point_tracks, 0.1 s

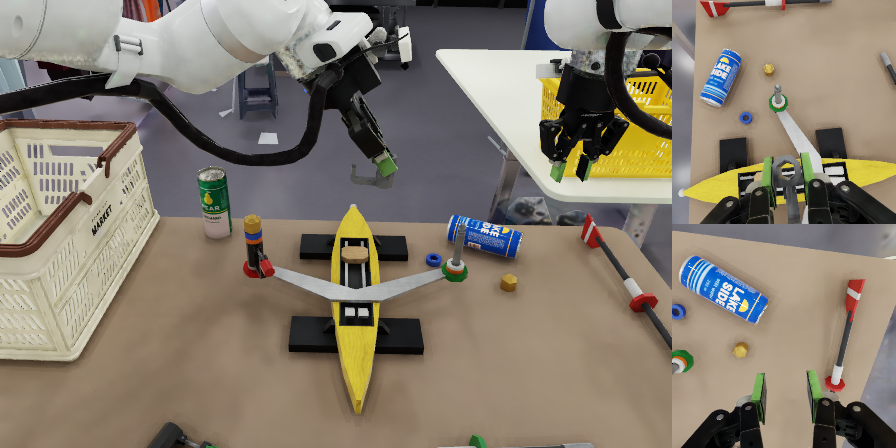R 382 -84 836, -1 83 55, 99 -7 13, 41. L 72 -92 741, 54 72 43, 1 50 -86, 25. Camera 585, 2 -83 -56
0: (590.9, 101.6, 0.769)
1: (552.1, 173.6, 0.832)
2: (586.9, 171.4, 0.839)
10: (340.7, 92.0, 0.690)
11: (387.0, 167.3, 0.721)
12: (384.1, 154.8, 0.761)

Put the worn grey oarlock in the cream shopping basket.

0: (590.9, 101.7, 0.769)
1: (552.2, 173.5, 0.832)
2: (586.8, 171.4, 0.839)
10: (314.1, 84.3, 0.679)
11: (361.3, 156.4, 0.727)
12: (359.3, 151.2, 0.744)
